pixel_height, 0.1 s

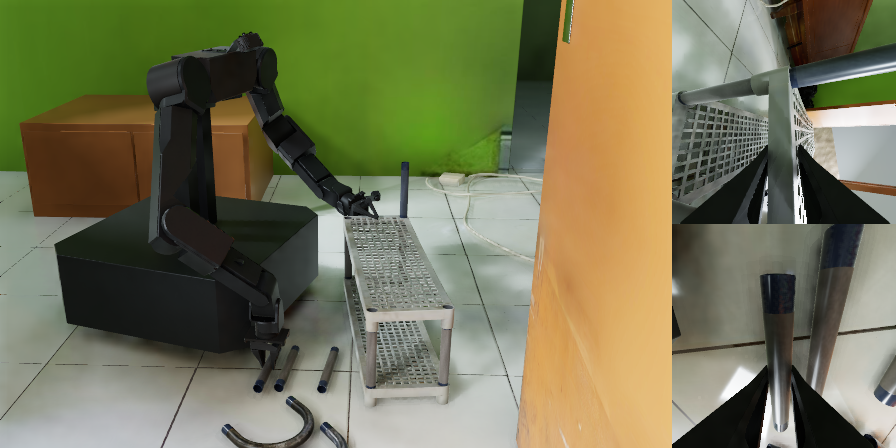R -172 942 1535, 0 100 2, 98 0 -18, 23. L 121 730 2031, 66 25 -71, 0 -94 -33, 32. Camera 972, 0 34 94, 100 0 0

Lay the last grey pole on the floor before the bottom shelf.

R269368020499500501477 L374222236502499502495
